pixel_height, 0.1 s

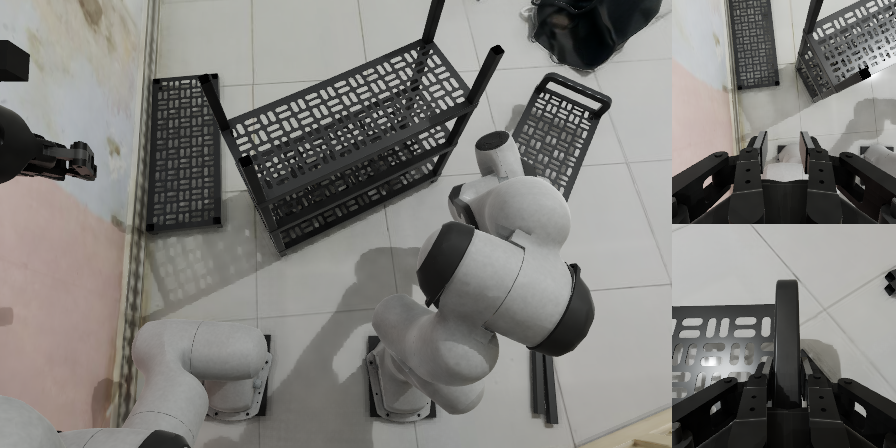R 490 1027 372, 48 82 -29, -50 -2 -87, 22. L -316 443 232, 0 96 28, 100 0 0, 30. Camera 1190, 1 94 35, 100 -1 0

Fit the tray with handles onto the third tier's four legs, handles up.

R533220237500499497479 L068170747500500500499
